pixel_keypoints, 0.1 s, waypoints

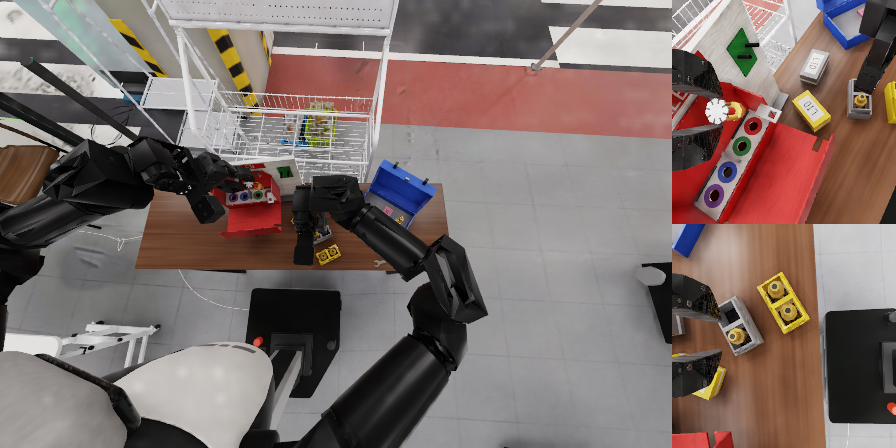R -74 23 711, -2 26 97, -100 -6 0, 30. L -261 -122 625, 29 -3 96, -81 53 26, 28. Camera 854, 0 -26 -97

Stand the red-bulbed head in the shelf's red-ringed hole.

R474496500487511500469510500 L389434552414446539420441553
